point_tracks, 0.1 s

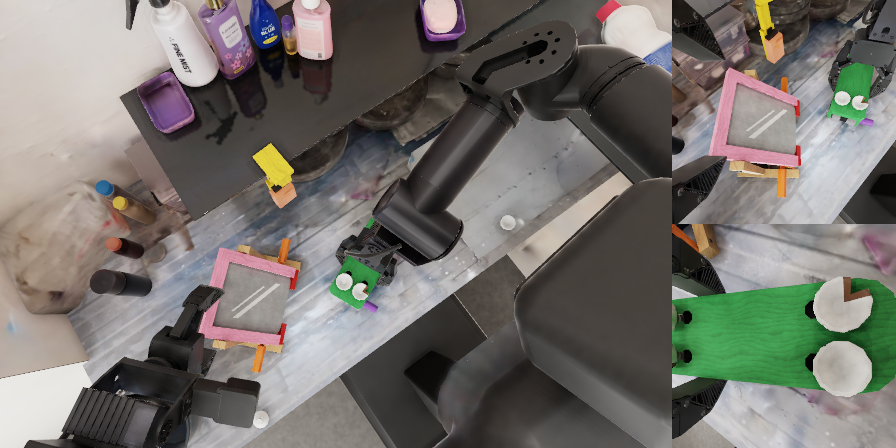R 58 109 894, -12 42 90, 86 50 -12, 84. L -202 157 650, 9 -20 97, -19 96 22, 103. Camera 950, 0 -22 -98
0: (371.6, 252.7, 0.786)
1: (341.7, 259.8, 0.900)
2: (380.7, 282.8, 0.887)
10: (181.8, 355.4, 0.533)
11: (211.7, 349.5, 0.663)
12: (220.7, 283.6, 0.637)

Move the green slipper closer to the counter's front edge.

0: (371.5, 253.1, 0.789)
1: (349.3, 264.7, 0.900)
2: (373.1, 278.8, 0.892)
10: (181.9, 355.3, 0.533)
11: (211.9, 349.6, 0.664)
12: (220.9, 283.5, 0.637)
